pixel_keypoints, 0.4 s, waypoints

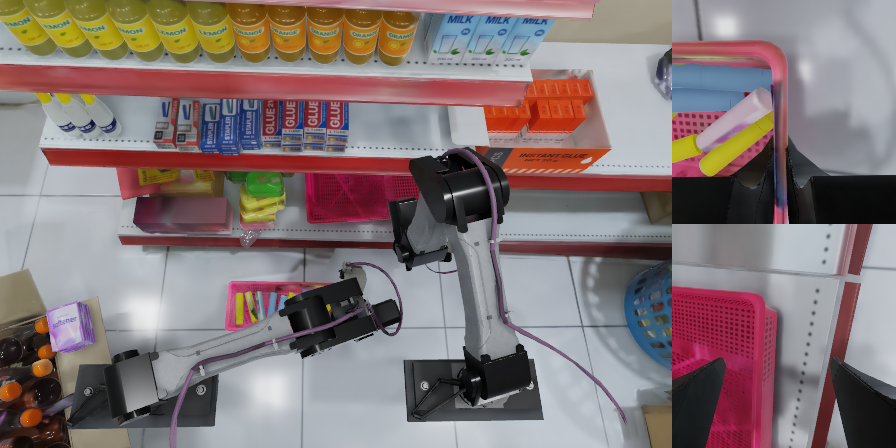R 214 7 1043, 53 -21 82, 11 98 18, 80. L -2 226 1127, -25 -22 94, 96 9 27, 5. Camera 1184, 4 -35 -94

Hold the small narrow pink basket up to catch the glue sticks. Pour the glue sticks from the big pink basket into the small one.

R590543473604491479608555478 L521647474513616476507616478
